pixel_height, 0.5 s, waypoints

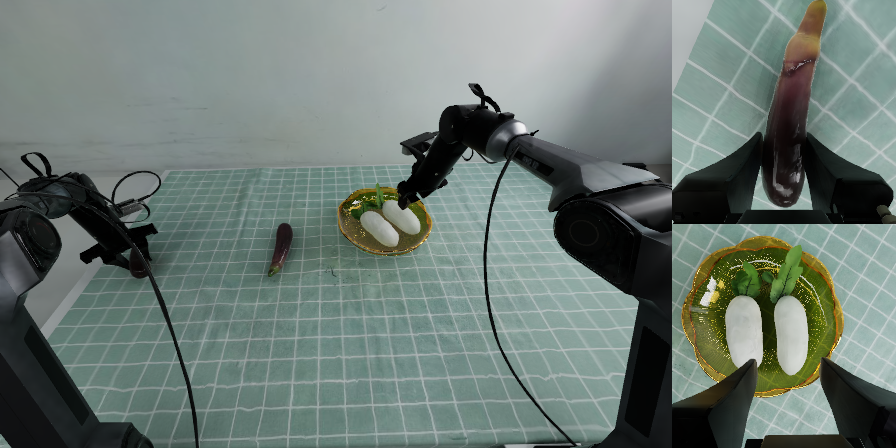R 176 405 482, -15 95 27, 83 -3 55, 62. L -495 508 386, -1 100 4, 79 -2 61, 37. Camera 539, -1 71 70, 100 2 0

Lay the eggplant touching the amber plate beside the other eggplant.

R413198134500500500501 L143254048499453501463
